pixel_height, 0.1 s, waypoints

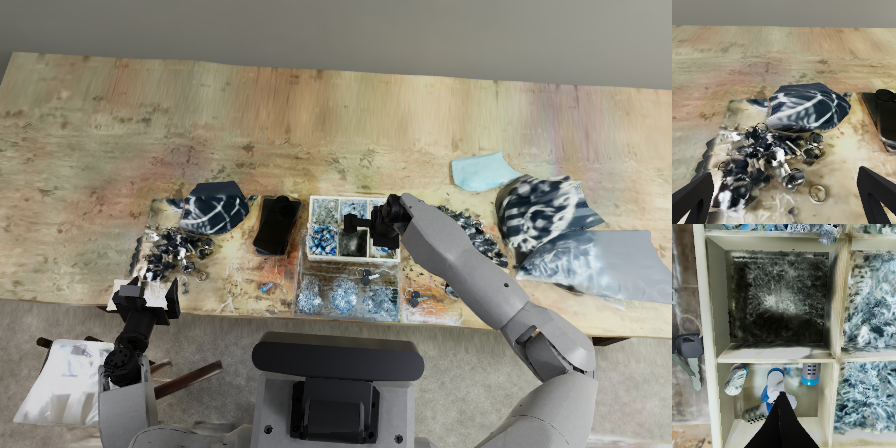R 113 1256 469, -19 98 5, 4 -5 100, 0. L -404 1157 321, 8 34 94, 100 -3 -7, 89. Camera 1331, 1 93 37, 100 -1 0

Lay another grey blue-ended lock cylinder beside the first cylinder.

R378235072509501498500 L155283174499500500500
